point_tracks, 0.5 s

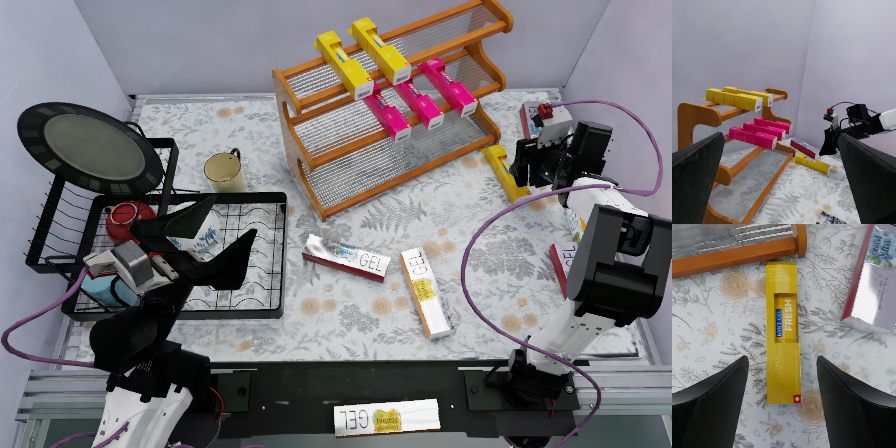R 409 -127 1043, -20 -43 88, 96 -24 10, 56. L -155 -9 680, 49 -85 -18, 71 52 -47, 91. Camera 941, -2 -50 -86
0: (558.2, 185.5, 0.937)
1: (508.3, 169.5, 1.039)
2: (540.5, 161.4, 1.047)
10: (189.1, 287.8, 0.702)
11: (251.0, 238.6, 0.653)
12: (203.3, 198.5, 0.706)

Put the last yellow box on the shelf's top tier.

0: (558.4, 191.4, 0.952)
1: (507.5, 177.2, 1.053)
2: (538.5, 168.9, 1.064)
10: (189.0, 287.8, 0.702)
11: (250.9, 238.6, 0.653)
12: (203.2, 198.4, 0.705)
